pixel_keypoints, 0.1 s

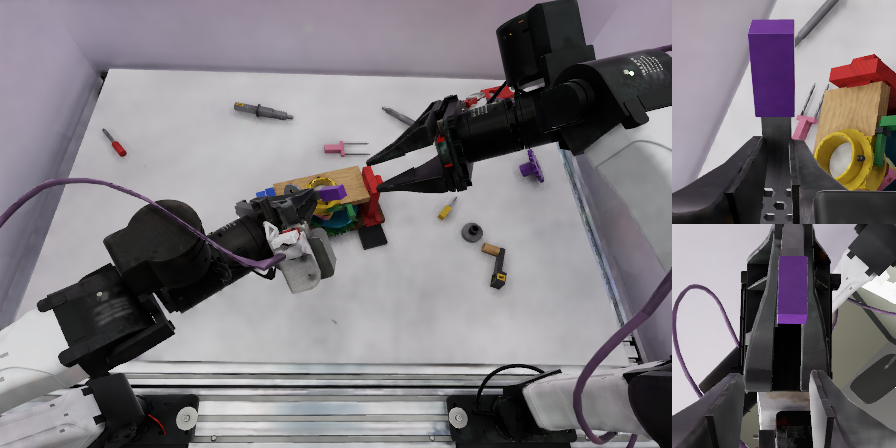R 55 -62 440, -86 18 48, 39 85 37, 29. L -34 -31 483, 78 -48 41, 36 87 32, 11. Camera 704, 3 -46 -89

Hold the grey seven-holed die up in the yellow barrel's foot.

R642388524529402512544464511 L389533499477472494470452501
